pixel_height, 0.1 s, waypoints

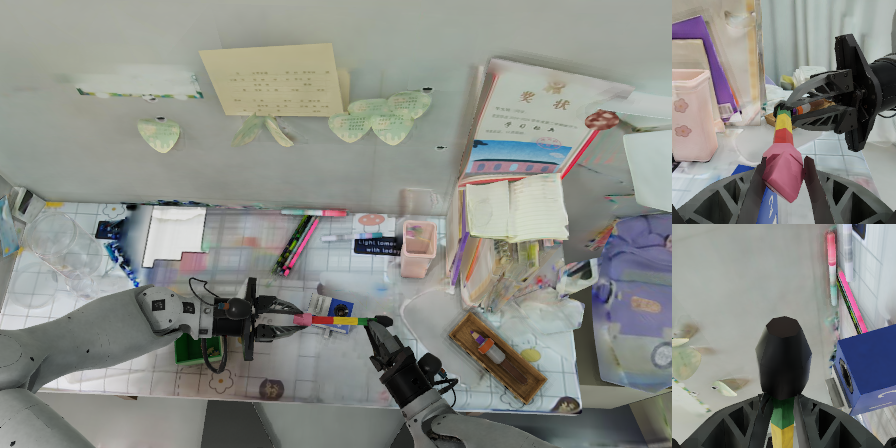R 52 1094 283, -51 3 86, -22 96 -17, 14. L -71 1065 282, 97 25 3, 3 1 -100, 25. Camera 1227, -1 91 41, 100 1 0

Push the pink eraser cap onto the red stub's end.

R369323134500499500486 L306320160500499501483
